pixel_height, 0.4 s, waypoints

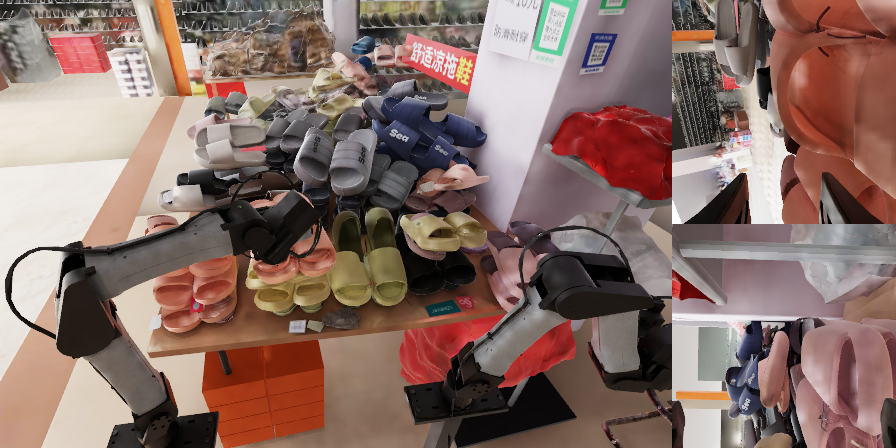R 628 599 536, 20 0 98, 4 100 -1, 98. L -167 453 630, -32 35 88, 15 94 -32, 36. Camera 711, 0 58 81, 100 0 0

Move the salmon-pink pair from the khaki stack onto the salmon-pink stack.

R616302111500500500501 L266216270503496494499
